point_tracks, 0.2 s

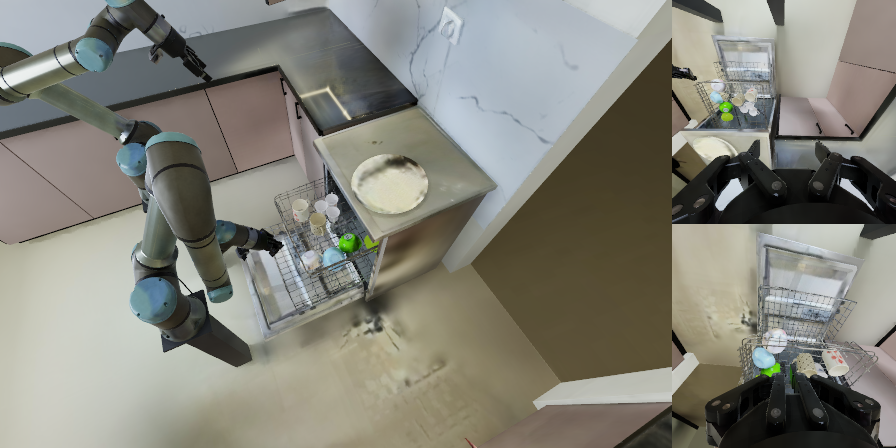R -230 86 1219, 45 20 87, -55 -71 45, 10. L -465 -543 1083, 45 29 84, -43 -76 49, 88. Camera 1681, 0 -54 -84
0: (259.6, 240.6, 1.115)
1: (281.2, 247.8, 1.213)
2: (277.8, 242.3, 1.226)
10: (177.7, 47.7, 0.982)
11: (204.3, 66.5, 1.110)
12: (210.7, 81.7, 1.057)

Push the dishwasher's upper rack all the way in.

0: (262.7, 242.9, 1.188)
1: (282.3, 248.4, 1.288)
2: (280.1, 245.0, 1.297)
